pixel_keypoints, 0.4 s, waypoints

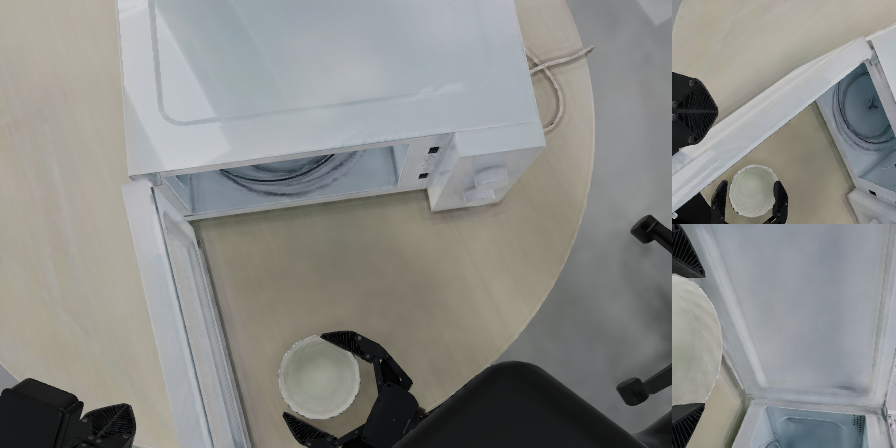R -48 179 897, -89 -39 25, 44 -88 20, 100. L -199 182 659, 16 -23 96, 94 34 -7, 0. Camera 979, 0 -23 -97

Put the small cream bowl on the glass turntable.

R585782489480757495524650490 L215886500295800500275788500
